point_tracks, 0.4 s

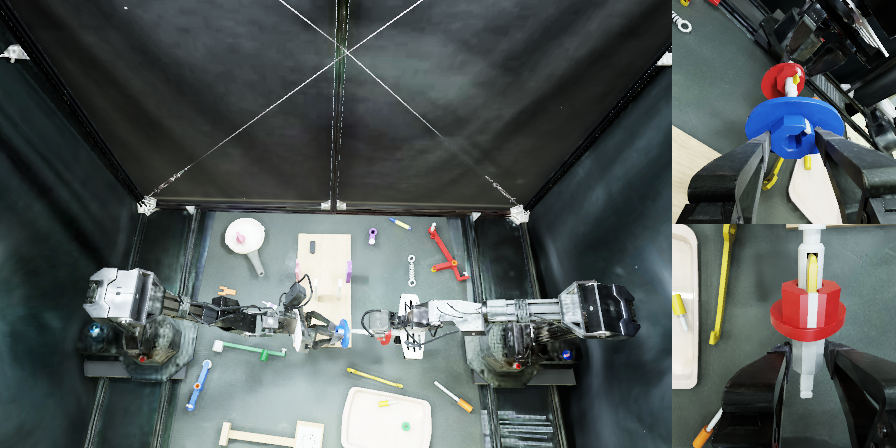R 156 282 1119, -28 41 87, 2 -90 44, 22. L 3 270 1088, 96 12 24, 18 34 -92, 34. Camera 1249, 2 -43 -90
0: (417.5, 323.9, 1.015)
1: (397.1, 342.4, 1.109)
2: (396.3, 325.9, 1.128)
10: (289.6, 329.2, 1.060)
11: (339.3, 338.6, 1.063)
12: (335.3, 326.3, 1.113)

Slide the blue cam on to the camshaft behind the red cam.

0: (417.5, 323.9, 1.015)
1: (396.9, 338.0, 1.114)
2: (396.5, 330.2, 1.123)
10: (291.1, 327.0, 1.058)
11: (339.7, 331.9, 1.076)
12: (338.2, 327.4, 1.094)
